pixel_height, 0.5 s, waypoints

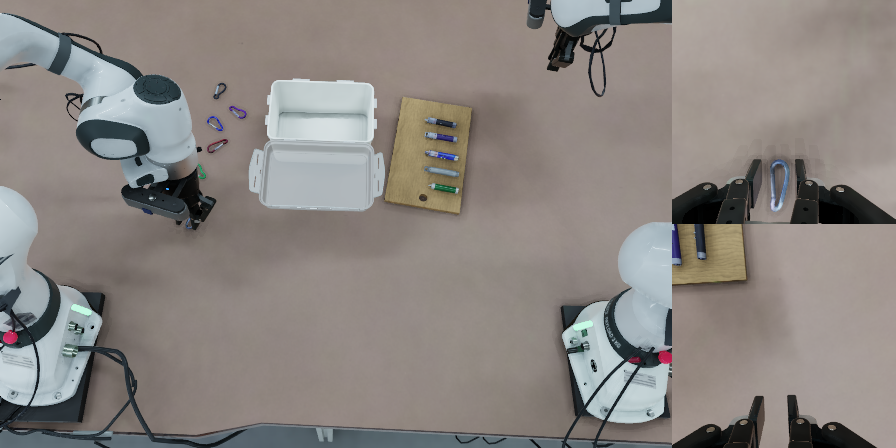R 455 966 799, 1 100 2, 23 -2 97, 23. L -297 1100 499, -6 98 -20, -95 1 32, 32. Camera 1123, 1 91 41, 100 -1 0

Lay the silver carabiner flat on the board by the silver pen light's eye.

R556059159497496501501 L188220024500500500501
